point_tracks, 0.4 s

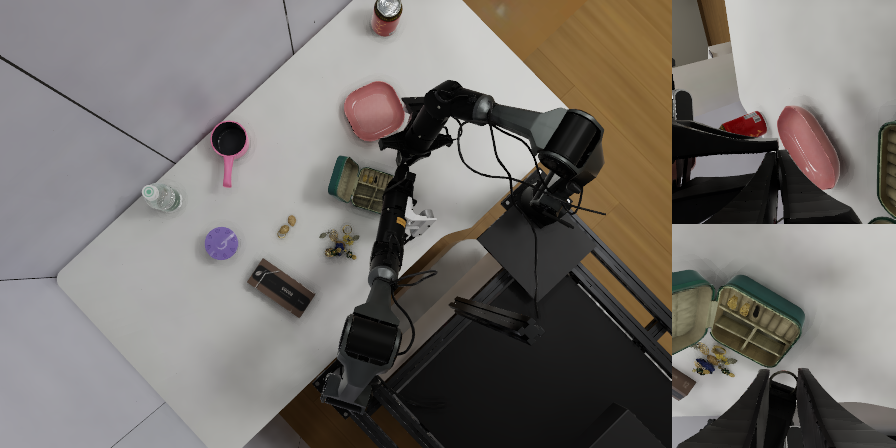R 152 -142 1333, -25 44 86, 94 -9 32, 18. L 149 -121 1333, 20 -85 49, -25 45 86, 2. Camera 1436, 0 -6 -100
0: (424.6, 128.6, 1.229)
1: (396.5, 160.4, 1.327)
2: (412.2, 159.5, 1.339)
10: (394.9, 214.9, 1.274)
11: (401.4, 172.2, 1.343)
12: (404.9, 167.0, 1.324)

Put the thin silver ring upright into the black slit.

0: (424.6, 128.6, 1.229)
1: (393.7, 160.7, 1.325)
2: (415.1, 159.4, 1.341)
10: (395.0, 214.7, 1.274)
11: (401.7, 171.8, 1.342)
12: (404.8, 167.0, 1.324)
